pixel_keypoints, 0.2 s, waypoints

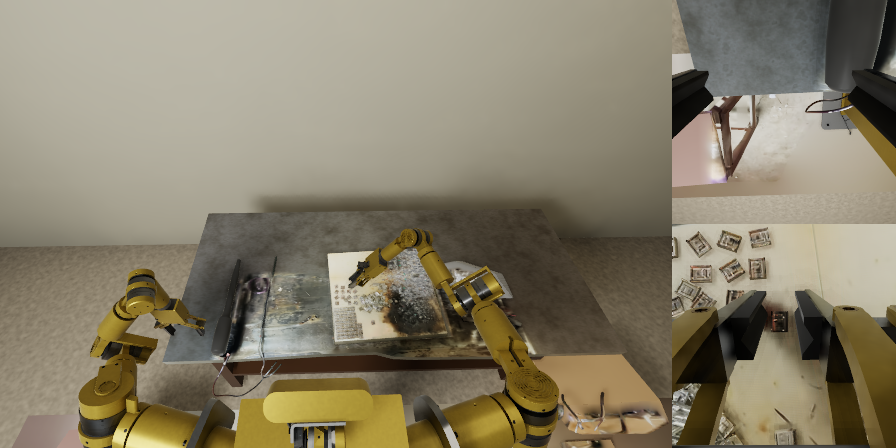R 68 248 1380, -49 54 69, 8 -76 65, 22. L -522 389 1146, -1 65 76, 100 1 0, 91. Camera 1255, 1 -65 -76

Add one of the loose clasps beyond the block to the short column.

R531568500516595497516578503
